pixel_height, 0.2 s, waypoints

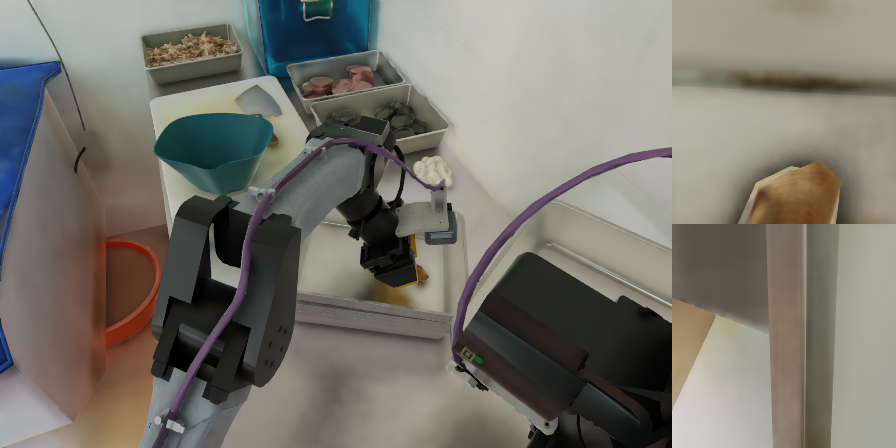R 192 381 145, 21 90 37, 59 -42 69, 10. L 111 530 433, 56 83 -5, -9 0 -100, 40. Camera 595, 0 71 70, 100 0 0

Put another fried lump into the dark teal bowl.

R572424214500500500490 L412270057499500500491
